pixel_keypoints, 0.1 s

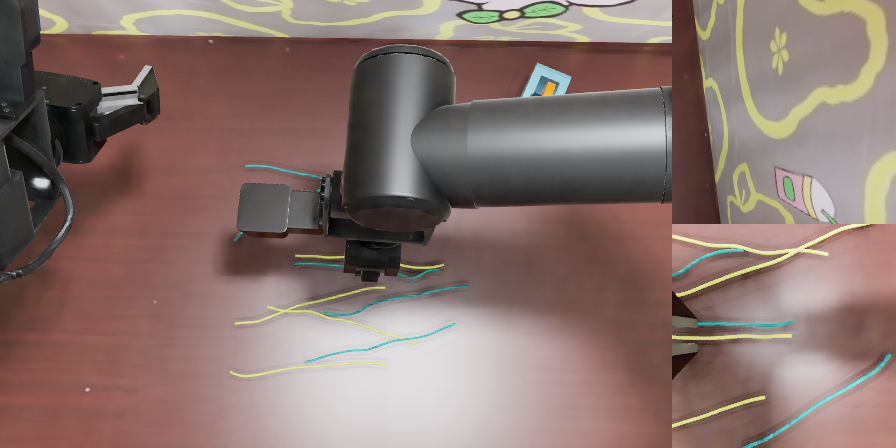R 35 35 838, -1 27 96, 7 -96 27, 12. L -220 -147 689, 13 -62 78, 99 16 -4, 107. Camera 842, 1 -27 -96

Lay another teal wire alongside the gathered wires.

R569508465559579469558526472
